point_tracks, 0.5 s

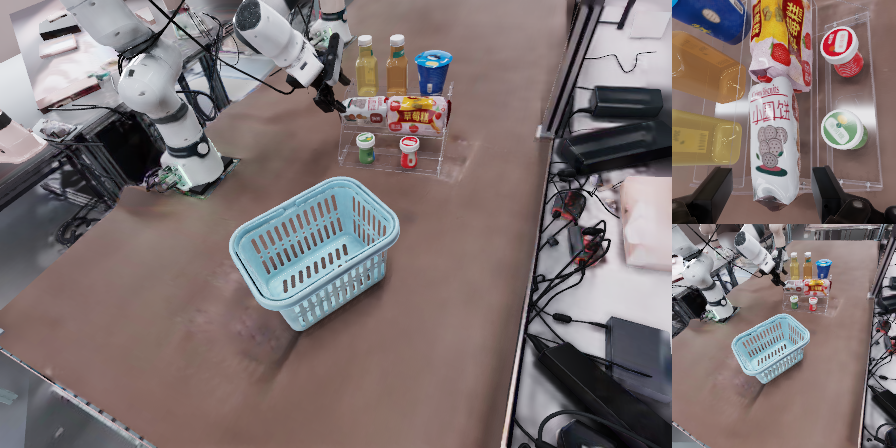R 27 -362 1041, 58 20 79, -15 98 -14, 63. Camera 743, -13 -66 -74
0: (319.6, 74.8, 0.946)
1: (347.7, 83.3, 1.046)
2: (343.5, 110.4, 1.035)

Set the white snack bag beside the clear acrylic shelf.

0: (333.4, 86.4, 0.992)
1: (359.0, 93.4, 1.093)
2: (355.1, 119.5, 1.081)
